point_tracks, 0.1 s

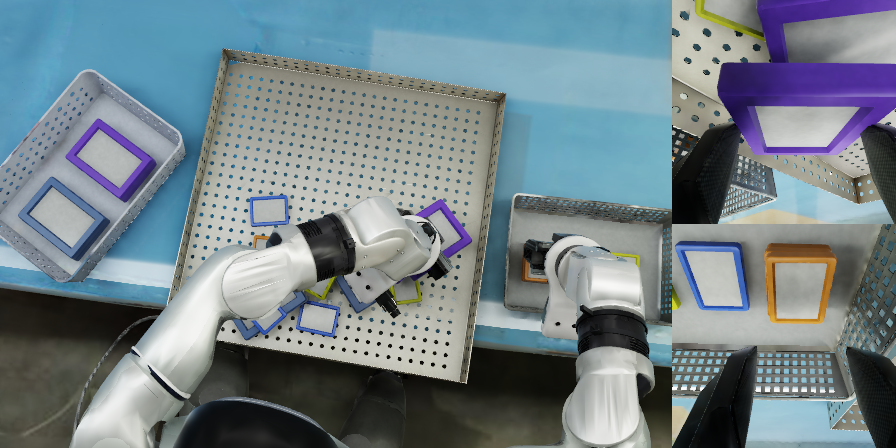R 275 34 904, 4 -13 99, -100 -9 3, 50. L 109 24 911, 27 -1 96, -58 -80 15, 65. Camera 966, 0 -19 -98
0: (580.4, 268.7, 0.785)
1: (580.0, 253.0, 0.903)
2: (524.4, 248.1, 0.905)
10: (404.4, 247.3, 0.796)
11: (401.4, 216.4, 0.918)
12: (441.2, 270.0, 0.905)

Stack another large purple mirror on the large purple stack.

0: (579.0, 267.4, 0.784)
1: (578.7, 251.8, 0.902)
2: (523.0, 247.1, 0.904)
10: (403.5, 246.3, 0.795)
11: (403.9, 219.6, 0.916)
12: (437.2, 263.9, 0.905)
